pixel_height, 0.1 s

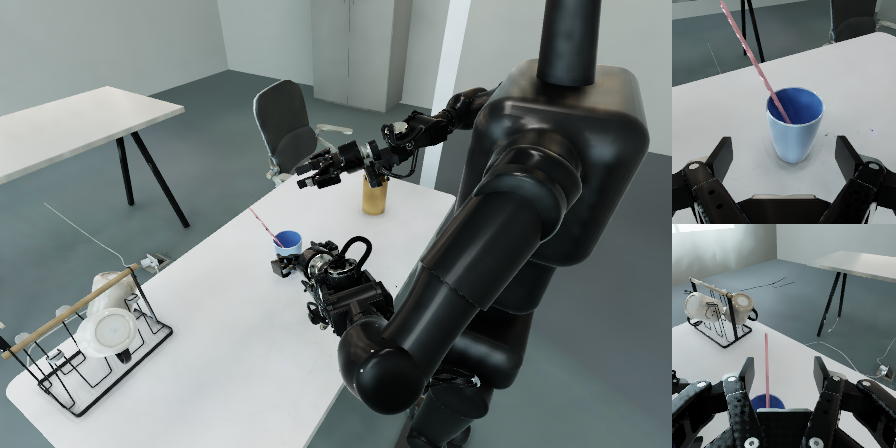R -90 465 786, -93 33 -15, -16 0 99, 61. L -98 594 659, -44 42 79, 87 0 48, 87. Camera 736, 0 61 79, 100 0 0

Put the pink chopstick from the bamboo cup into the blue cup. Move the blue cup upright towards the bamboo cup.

done
